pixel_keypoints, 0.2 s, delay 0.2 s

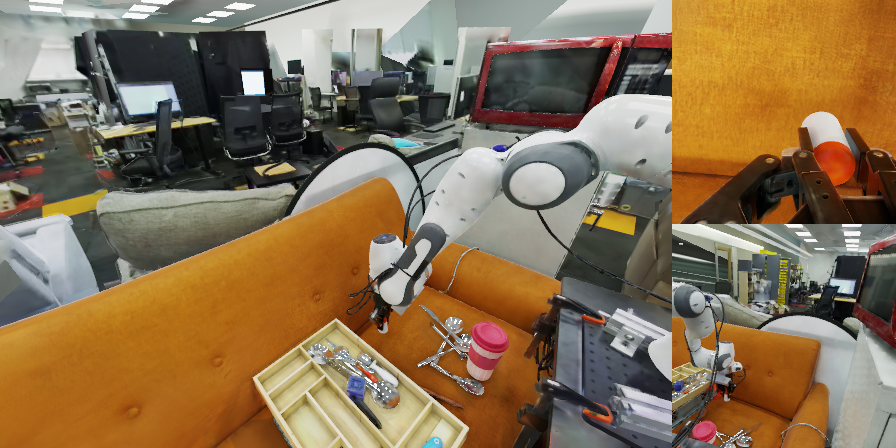R 163 344 932, 6 88 46, -67 38 -64, 29. Camera 907, -3 -87 -50

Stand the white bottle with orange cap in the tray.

R543589430545629426542635443
